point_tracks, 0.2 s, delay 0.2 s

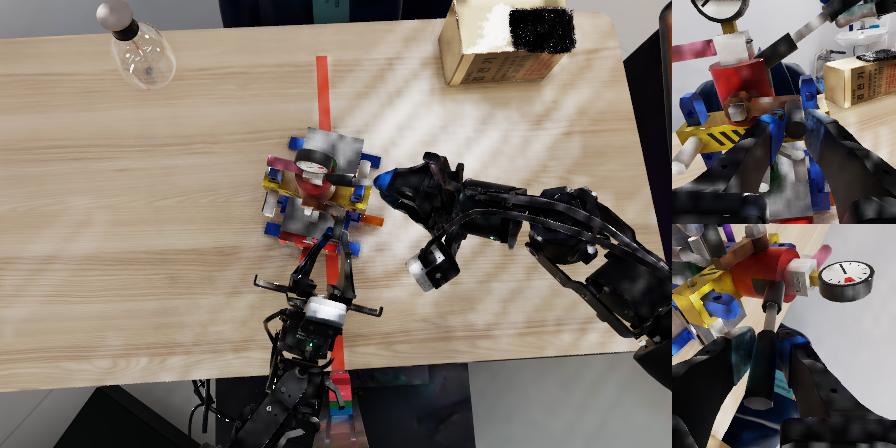R 54 -43 549, -81 -24 53, -39 -46 -80, 13. L 1 12 598, 27 -96 3, 95 27 13, 12. Camera 750, 1 -22 -98
0: (482.5, 210.4, 0.485)
1: (386.4, 194.3, 0.562)
2: (377.6, 179.4, 0.536)
10: (311.5, 325.2, 0.594)
11: (348.9, 237.1, 0.600)
12: (324.7, 230.4, 0.596)

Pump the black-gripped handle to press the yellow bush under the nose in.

0: (472.0, 196.5, 0.453)
1: (378.1, 183.4, 0.538)
2: (370.0, 174.2, 0.523)
10: (311.7, 325.2, 0.594)
11: (344.7, 235.9, 0.600)
12: (329.7, 231.7, 0.597)
